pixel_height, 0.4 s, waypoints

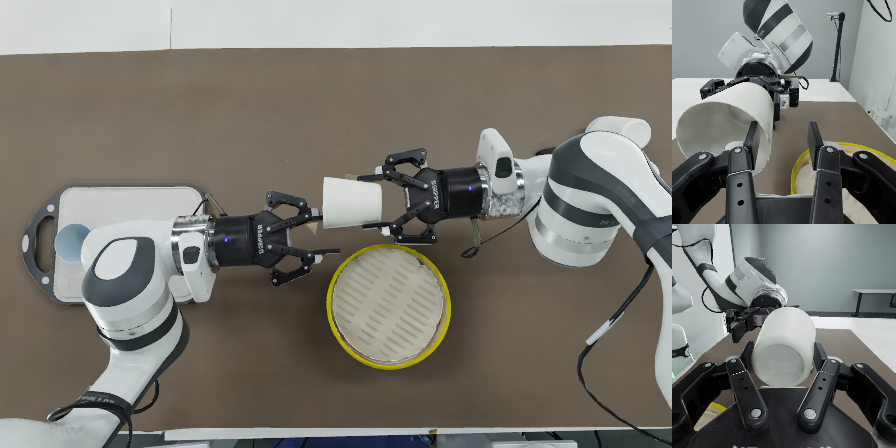R 31 629 94, -99 0 -10, -10 0 99, 67. L -16 628 48, 100 1 7, 7 0 -100, 45. Camera 896, -2 99 10, 100 2 0

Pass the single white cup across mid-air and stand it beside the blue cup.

R364203267500500500460 L338226270500497499496
